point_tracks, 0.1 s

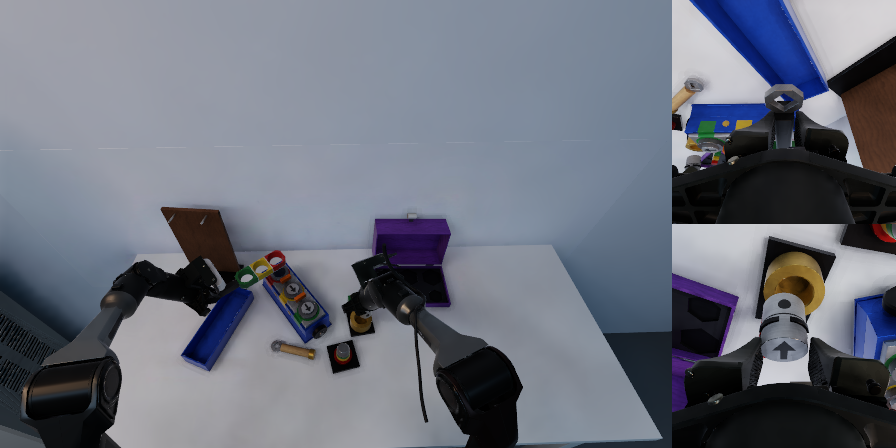R 74 204 902, -14 34 93, -92 31 -25, 36. L -316 184 877, 38 33 86, -62 -60 50, 18. Camera 916, 0 -67 -74
0: (375.0, 294.8, 0.790)
1: (373.4, 297.8, 0.908)
2: (354.5, 305.5, 0.895)
10: (176.2, 287.7, 0.774)
11: (209.6, 290.5, 0.887)
12: (216.1, 301.0, 0.868)

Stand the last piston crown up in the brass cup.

0: (371.7, 297.9, 0.797)
1: (368.3, 302.8, 0.913)
2: (353.5, 309.2, 0.901)
10: (176.9, 288.3, 0.778)
11: (212.0, 294.3, 0.885)
12: (215.3, 299.8, 0.875)
